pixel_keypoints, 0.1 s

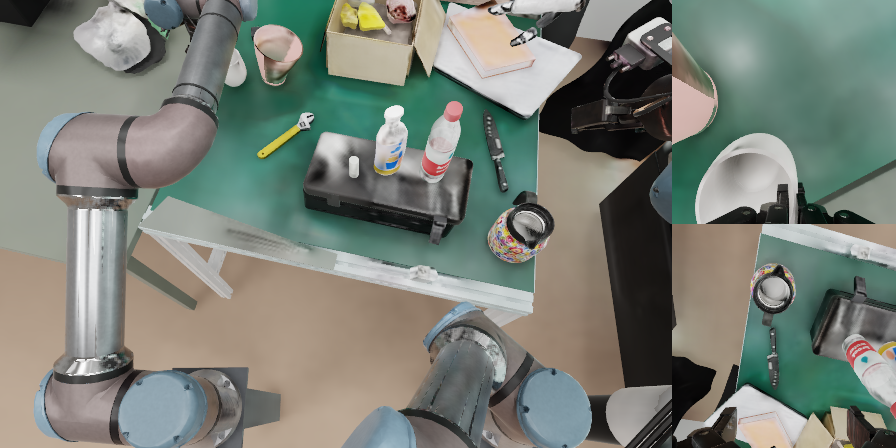R 389 -144 576, 1 -8 100, -100 -1 1, 87. L -335 -447 1110, 2 42 91, -68 68 -30, 7. Camera 911, -2 -41 -91

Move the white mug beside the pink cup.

L366201491370268487388248497
